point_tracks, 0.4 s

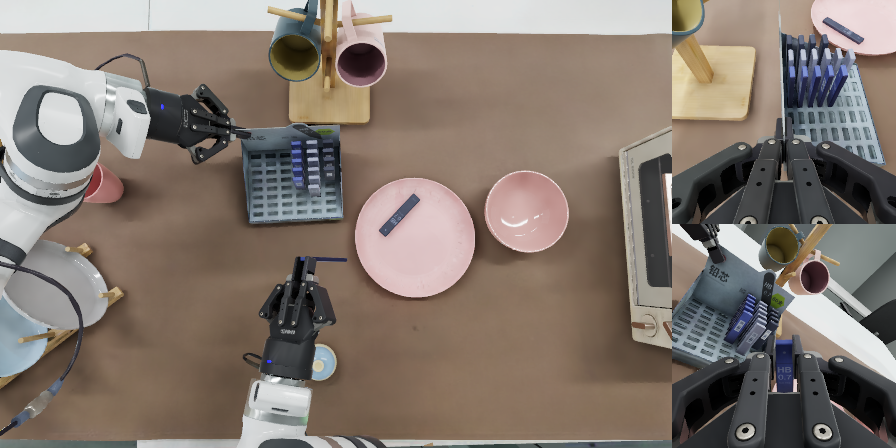R -47 64 673, 15 -94 32, 80 -7 -59, 18. L -159 -154 749, 77 6 63, 2 99 -12, 3. Camera 854, 0 -12 -99
0: (290.6, 346.4, 0.635)
1: (295.9, 265.9, 0.684)
2: (314.6, 265.6, 0.661)
10: (170.7, 118.2, 0.673)
11: (242.0, 140.1, 0.747)
12: (242.1, 126.8, 0.750)

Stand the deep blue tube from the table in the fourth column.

0: (283.7, 342.1, 0.635)
1: (294.0, 261.4, 0.676)
2: (304.1, 261.4, 0.664)
10: (168.4, 117.2, 0.674)
11: (239.4, 138.9, 0.749)
12: (239.6, 127.5, 0.752)
